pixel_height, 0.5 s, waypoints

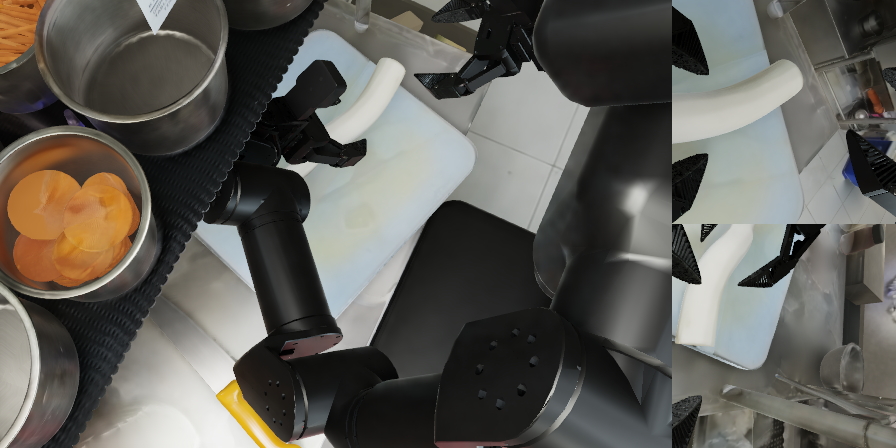R 116 889 517, -78 58 24, 30 0 95, 95. L 25 966 435, 57 71 41, 52 7 -85, 72. Camera 1017, 0 96 27, 100 0 0

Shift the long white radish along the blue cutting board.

L354122046500500501459
